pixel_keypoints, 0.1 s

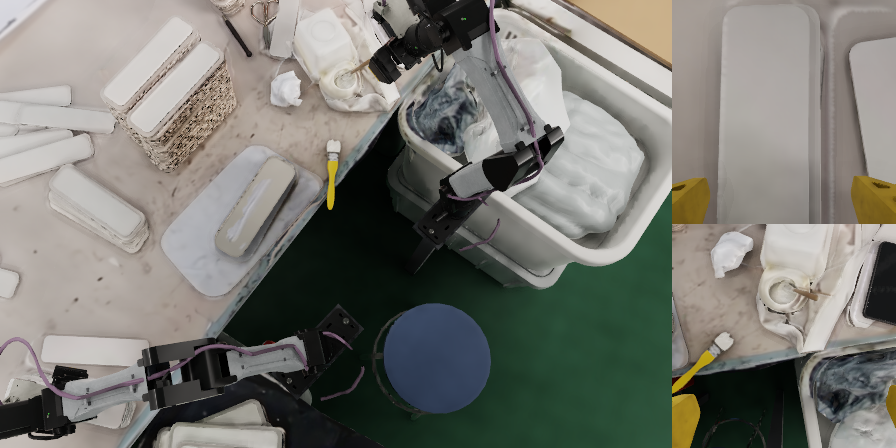R 118 -336 1069, -33 -9 94, 69 -70 18, 94. L -564 357 1131, -45 16 88, 18 -95 26, 72. Camera 1260, 0 -27 -96

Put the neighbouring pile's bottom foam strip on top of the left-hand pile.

R590222500 L230723491232681491220755490
